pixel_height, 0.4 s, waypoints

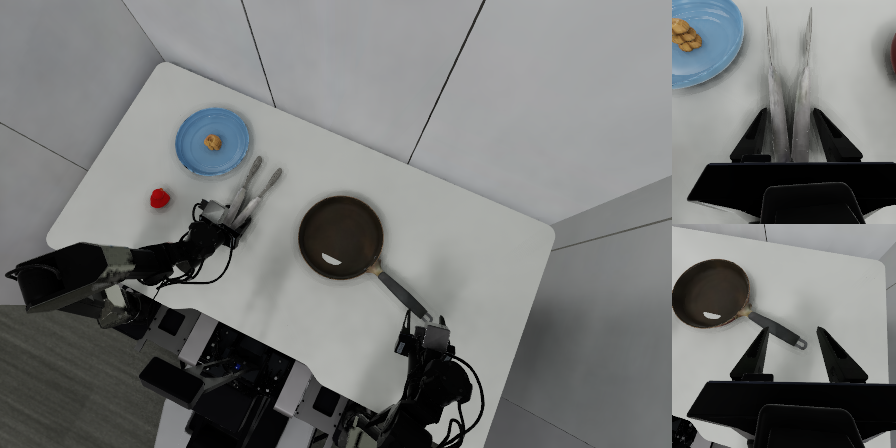R 177 800 -19, 19 57 80, 98 -2 -22, 66. L -262 922 234, 42 59 69, 86 0 -52, 66. Camera 939, -1 97 22, 100 1 0

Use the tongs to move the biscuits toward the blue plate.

R425318140500500500501 L227219064500500501501
